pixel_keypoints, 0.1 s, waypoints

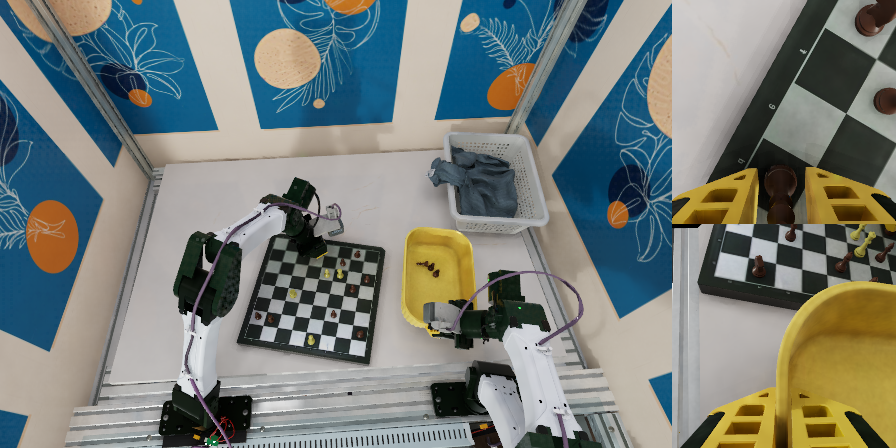R 214 226 866, -70 19 69, 9 -93 35, 5. L -45 60 1056, 41 40 82, 33 77 -55, 21. Camera 954, -2 -55 -83

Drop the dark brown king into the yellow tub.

R645648500594655501594643498 L462507500486540503482525498
